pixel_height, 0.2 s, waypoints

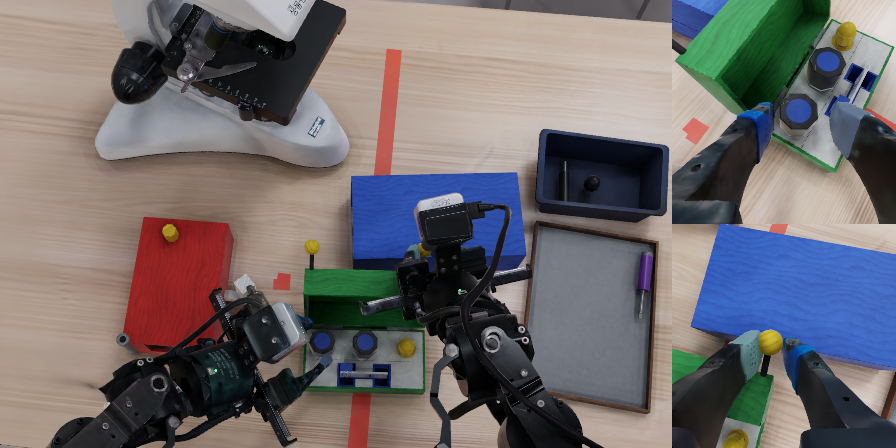R 92 798 268, -15 72 67, 98 0 22, 15. L -22 826 180, 73 56 39, 47 -1 -88, 35. Camera 890, 0 94 35, 100 0 0

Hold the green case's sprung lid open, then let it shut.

R426264102496500500485 L283343079500500500499
